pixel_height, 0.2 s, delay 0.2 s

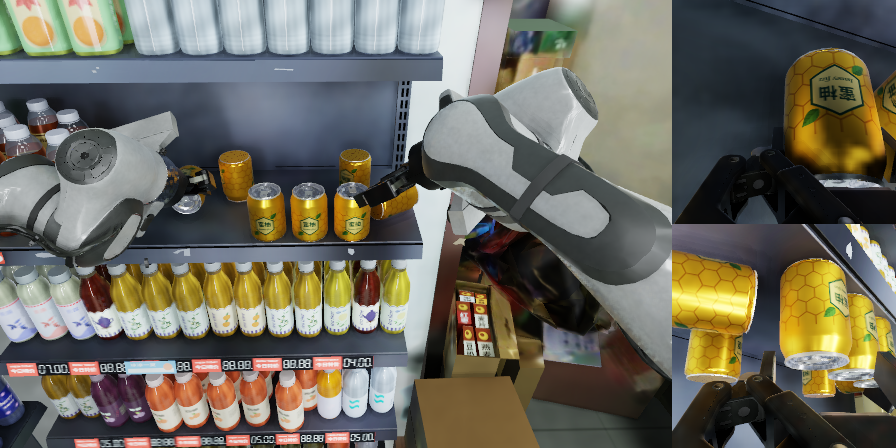R 63 370 628, -60 65 48, -63 0 -78, 75. L -287 432 724, 2 62 78, 96 -23 16, 67. Camera 474, 0 57 82, 100 0 0

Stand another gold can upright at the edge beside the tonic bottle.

R373192104500500500501 L188195045500501500460
